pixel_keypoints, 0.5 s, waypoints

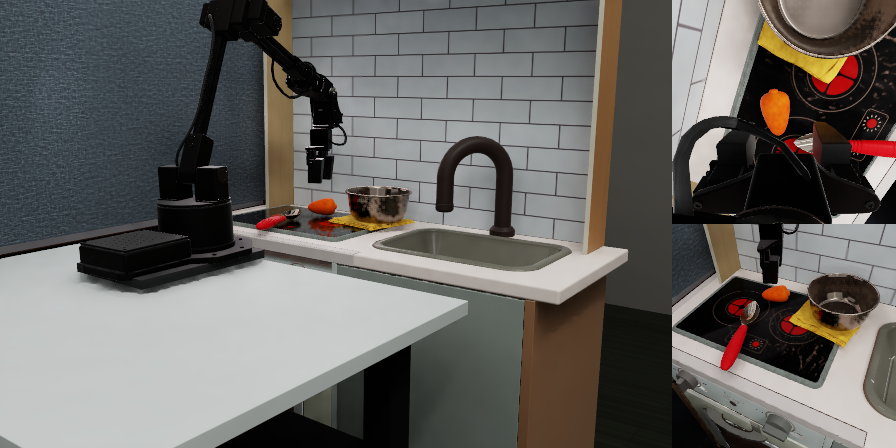R -29 -90 1329, 0 98 19, -29 18 -94, 46. Camera 247, 0 -98 -19

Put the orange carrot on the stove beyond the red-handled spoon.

R483321499489416501477422497
